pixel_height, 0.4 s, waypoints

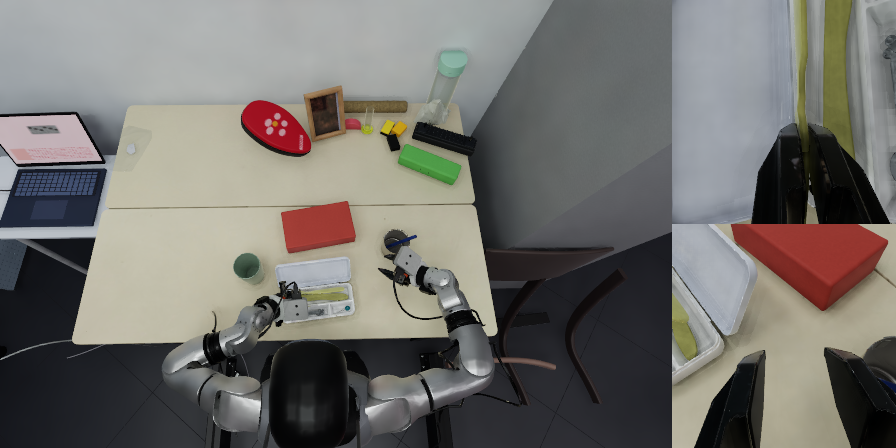R 140 903 243, -74 53 41, 48 -1 88, 34. L -89 951 172, 50 72 48, 9 50 -86, 4. Camera 1009, 1 93 36, 100 -1 0

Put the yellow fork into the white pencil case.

R385264106500500500501 L298295054499499498496
